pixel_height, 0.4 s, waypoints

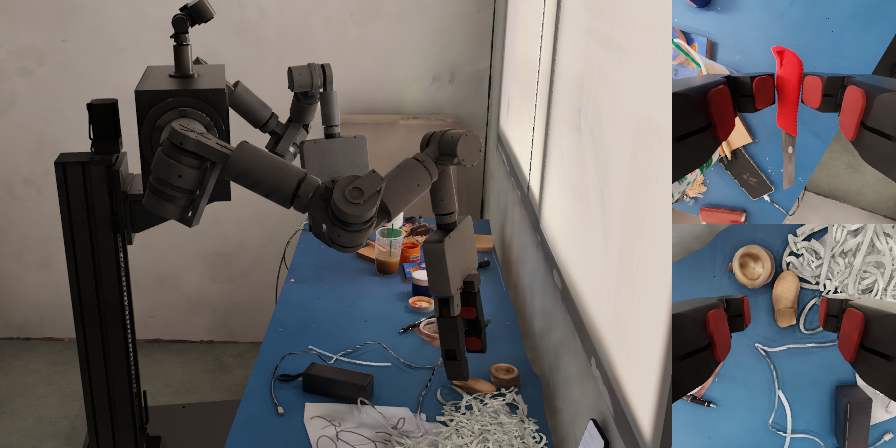R 270 820 1435, 17 98 -10, -45 -1 -89, 106. L 18 782 1997, 9 99 -12, -97 6 -25, 13. Camera 884, 0 34 94, 100 0 0

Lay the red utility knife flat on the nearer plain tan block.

R468358068501499500499 L347234092501480497491
